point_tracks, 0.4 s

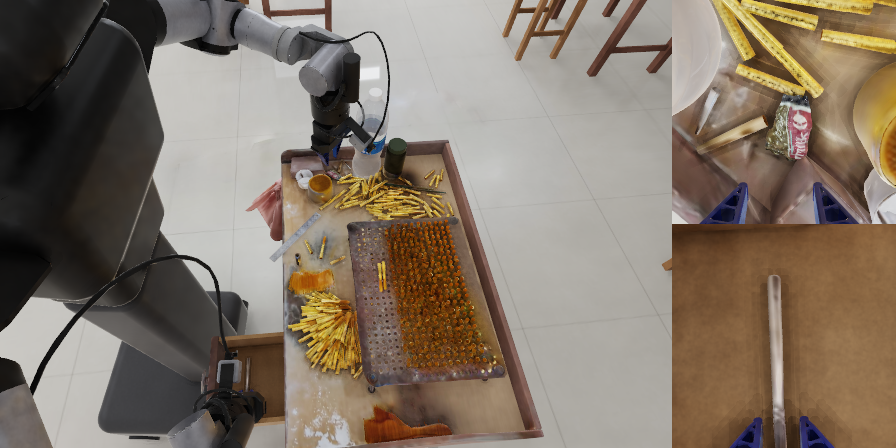R -204 382 871, -3 1 100, 100 -5 3, 20. L -12 -171 1008, 5 56 83, -61 67 -42, 34. Camera 825, 0 -53 -85
0: (233.5, 418.7, 0.751)
1: (237.2, 393.0, 0.870)
2: (254.9, 391.9, 0.871)
10: (328.6, 123.3, 0.909)
11: (325.1, 165.2, 0.997)
12: (337.7, 152.8, 1.019)

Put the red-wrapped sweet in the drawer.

0: (229.2, 414.1, 0.704)
1: (233.7, 387.7, 0.824)
2: (252.4, 386.5, 0.825)
10: (329.3, 133.9, 0.932)
11: (325.9, 173.0, 1.021)
12: (337.8, 162.7, 1.040)
